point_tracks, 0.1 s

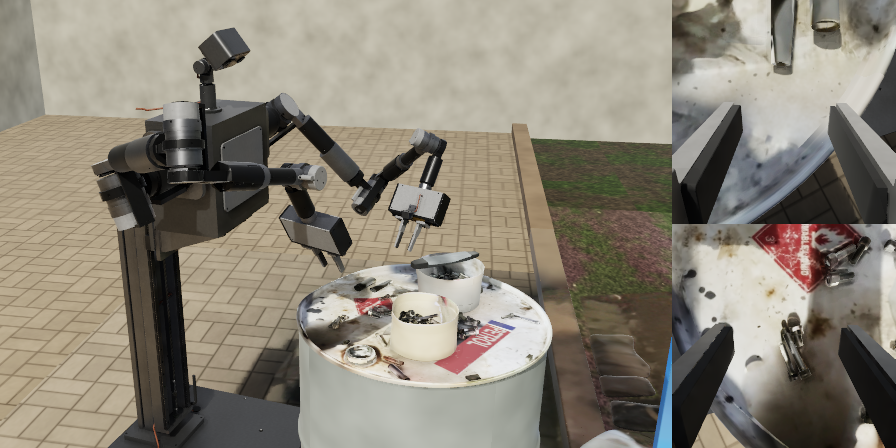R -9 96 1787, 31 68 66, 79 21 -58, 43. L 187 57 2077, -35 92 -14, -79 -21 58, 35. Camera 856, 0 -94 -34
0: (315.5, 230.2, 1.707)
1: (321.7, 261.4, 1.805)
2: (342.8, 267.7, 1.769)
10: (418.9, 204.6, 2.095)
11: (395.7, 242.6, 2.093)
12: (412.6, 247.2, 2.061)

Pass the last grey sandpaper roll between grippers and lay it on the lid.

0: (315.5, 230.2, 1.707)
1: (321.7, 261.3, 1.806)
2: (342.9, 267.8, 1.769)
10: (419.5, 203.5, 2.095)
11: (396.7, 241.7, 2.094)
12: (413.1, 246.1, 2.063)
